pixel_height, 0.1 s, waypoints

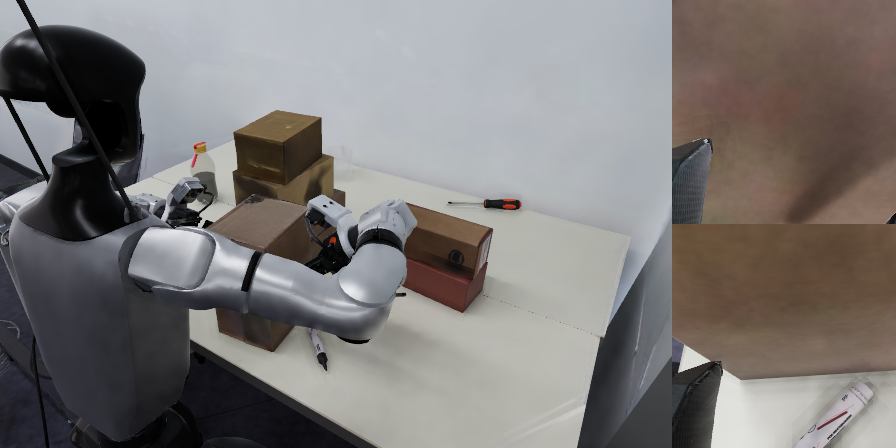R -39 458 633, -72 65 25, 44 15 89, 65. L -202 460 716, 88 9 -46, -40 -38 -84, 67. Camera 595, 0 51 86, 100 -1 0

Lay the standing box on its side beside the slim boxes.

R301266136504501515501 L226244136494499502499
